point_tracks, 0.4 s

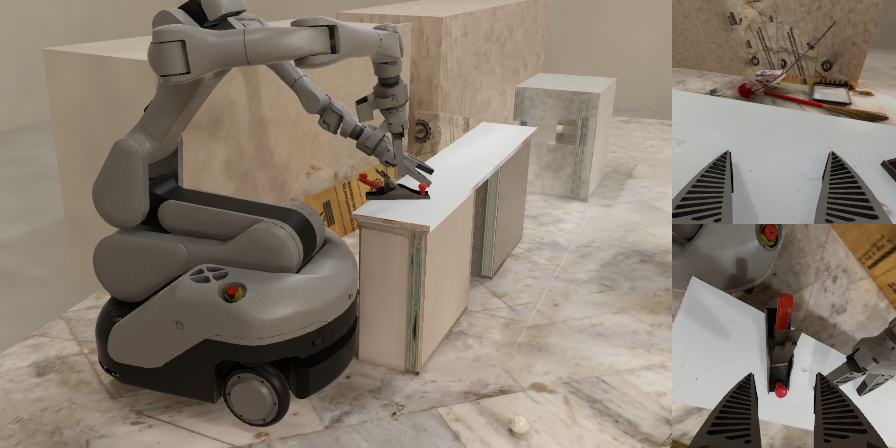R 173 -167 2054, 16 81 56, -4 -56 83, 79. L 277 -140 2242, 84 54 4, -17 34 -93, 119. Camera 1090, 0 -94 -34
0: (394.4, 123.8, 1.987)
1: (401.4, 171.9, 2.013)
2: (397.4, 154.1, 2.095)
10: (395.3, 155.2, 2.238)
11: (427.6, 183.7, 2.178)
12: (430.5, 170.7, 2.306)

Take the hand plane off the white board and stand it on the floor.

0: (395.3, 136.9, 2.007)
1: (402.4, 184.5, 2.033)
2: (398.3, 166.1, 2.115)
10: (394.2, 156.6, 2.240)
11: (426.1, 185.7, 2.181)
12: (429.1, 172.4, 2.309)
